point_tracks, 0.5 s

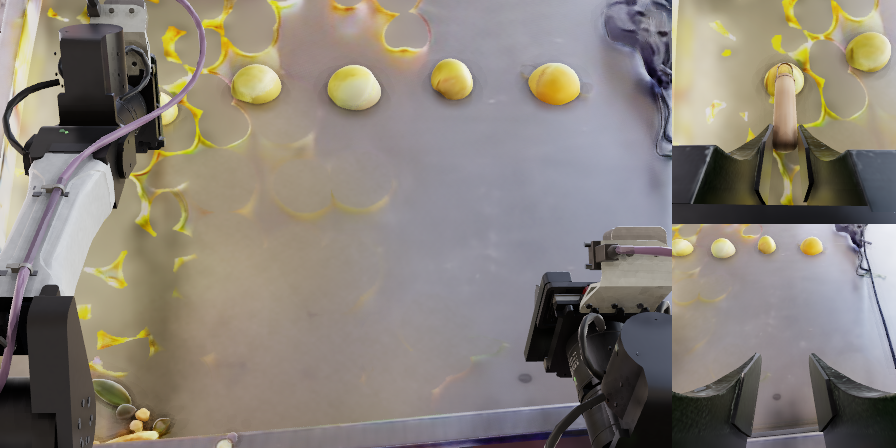R 213 64 817, -2 -68 74, 100 0 2, 48. L -226 -122 1022, -1 -40 92, 100 0 2, 23. Camera 852, 2 -57 -82
0: (600.7, 401.9, 0.729)
1: (532.5, 293.9, 0.817)
2: (606.3, 293.6, 0.818)
10: (115.6, 151.2, 0.912)
11: (156.8, 117.0, 1.022)
12: (118.9, 116.9, 1.021)

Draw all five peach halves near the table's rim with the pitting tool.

0: (600.7, 402.0, 0.729)
1: (532.8, 293.9, 0.816)
2: (606.1, 293.6, 0.818)
10: (114.7, 143.4, 0.918)
11: (146.1, 116.7, 1.031)
12: (128.7, 116.7, 1.031)
